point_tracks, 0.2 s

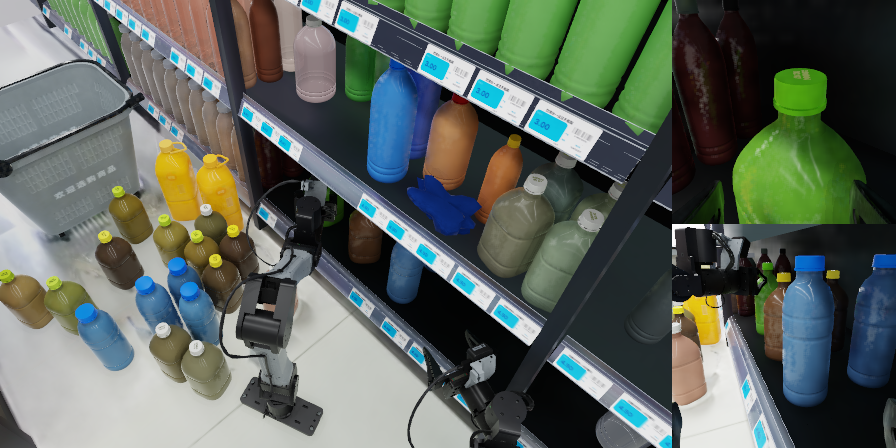R 230 248 993, -38 -73 57, 92 -29 25, 98. L -44 -94 1289, 11 -70 70, 99 9 -7, 62. Camera 1197, 0 -66 -75
0: (480.8, 400.0, 0.925)
1: (423.0, 355.6, 0.978)
2: (472.9, 335.1, 1.008)
10: (312.6, 220.1, 1.205)
11: (334.6, 189.9, 1.286)
12: (304.0, 187.3, 1.292)

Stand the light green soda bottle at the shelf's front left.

0: (480.7, 400.0, 0.925)
1: (422.9, 355.7, 0.978)
2: (472.8, 335.1, 1.007)
10: (308.3, 244.3, 1.162)
11: (331.3, 211.5, 1.243)
12: (299.8, 208.6, 1.249)
